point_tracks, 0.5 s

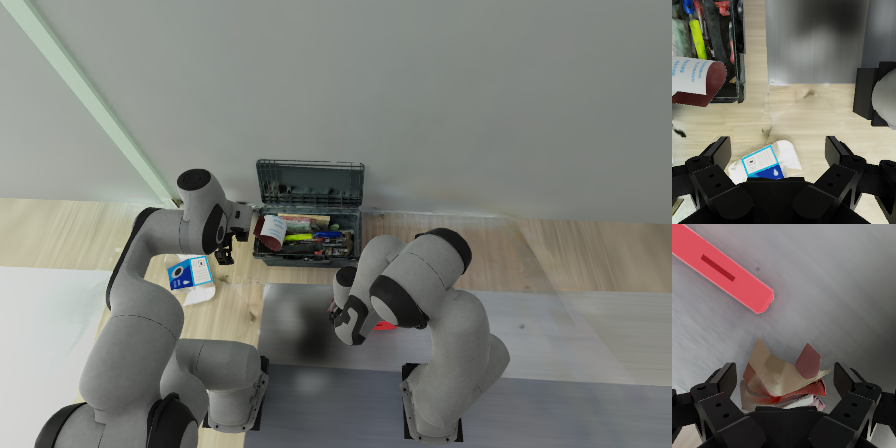R 43 316 1308, 3 52 85, -79 53 -30, 85. L -295 67 1054, 1 49 87, -4 87 -49, 85. Camera 1357, -1 -47 -88
0: (348.1, 301.4, 1.206)
1: (359.5, 304.2, 1.324)
2: (336.4, 322.0, 1.293)
10: (221.5, 227.0, 0.949)
11: (229.7, 264.2, 1.028)
12: (236.3, 231.2, 1.080)

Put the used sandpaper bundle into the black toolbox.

0: (347.5, 303.2, 1.233)
1: (358.8, 305.8, 1.350)
2: (336.4, 323.6, 1.318)
